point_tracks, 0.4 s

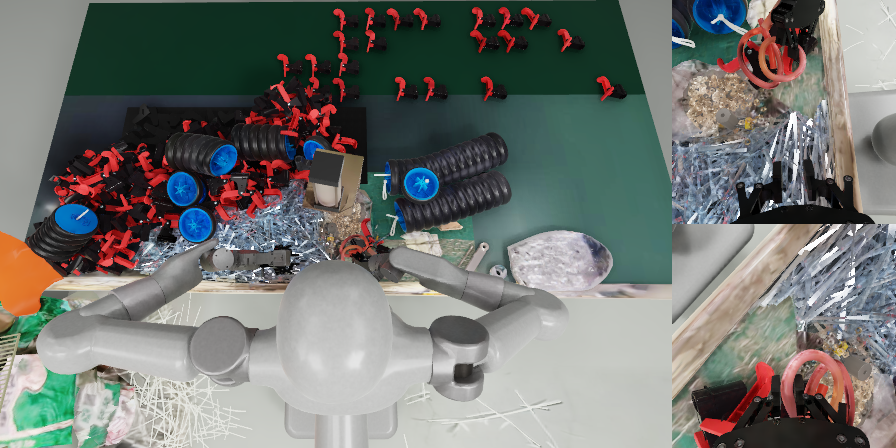R 69 131 1197, -37 11 92, -69 -70 -19, 12. L -131 111 1140, 73 6 69, 6 99 -15, 20. Camera 1281, -1 -30 -95
0: (374.1, 263.7, 1.086)
1: (360.3, 267.4, 1.200)
2: (353.6, 260.7, 1.194)
10: (260.7, 260.1, 1.057)
11: (294.3, 266.1, 1.137)
12: (293.8, 253.3, 1.143)

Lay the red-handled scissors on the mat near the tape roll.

0: (390.3, 264.9, 1.056)
1: (364.0, 264.0, 1.155)
2: (361.8, 258.6, 1.149)
10: (260.7, 260.1, 1.057)
11: (294.4, 266.4, 1.137)
12: (293.8, 253.2, 1.143)
